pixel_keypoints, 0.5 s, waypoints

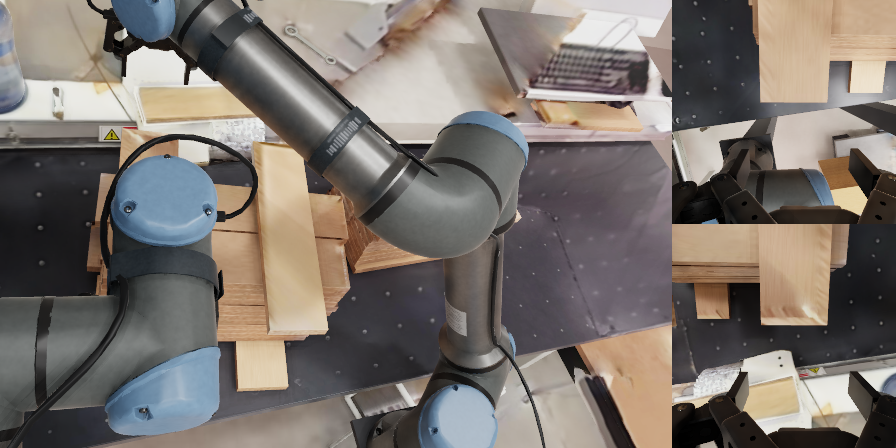R -285 -231 900, -31 58 75, -94 -5 -34, 87. L -225 136 673, -32 50 80, 94 5 35, 87. Camera 1007, 32 -54 -78

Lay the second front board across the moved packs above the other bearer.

done
